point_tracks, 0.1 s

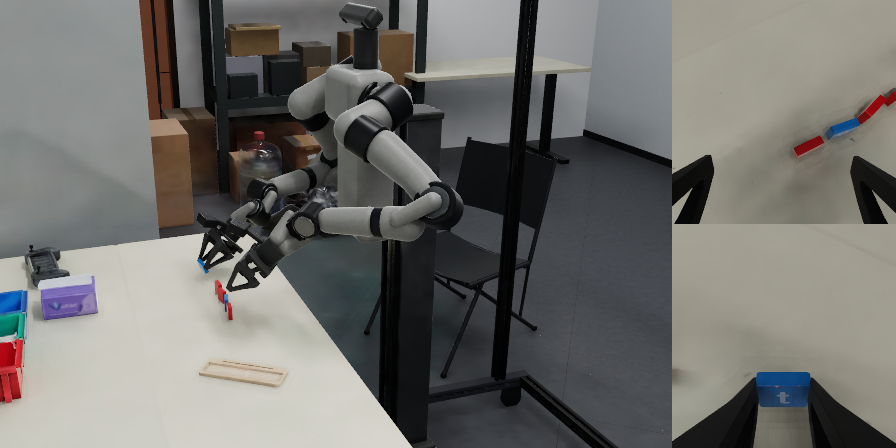R -341 100 1997, -65 76 -6, -60 -46 65, 31. L -222 124 1742, -72 58 37, 20 -33 92, 87. Base. Camera 830, 0 -94 -34
0: (235.0, 227.1, 2.004)
1: (209.7, 267.1, 1.981)
2: (200.1, 257.5, 2.014)
10: (274.7, 248.6, 1.698)
11: (245.3, 269.8, 1.791)
12: (230.2, 288.5, 1.692)
base: (0.000, 0.000, 0.000)

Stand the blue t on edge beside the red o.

0: (241.1, 230.2, 2.001)
1: (208.4, 263.5, 1.983)
2: (205.3, 259.7, 1.997)
10: (274.7, 248.7, 1.698)
11: (245.4, 269.7, 1.792)
12: (230.1, 288.6, 1.692)
base: (0.000, 0.000, -0.001)
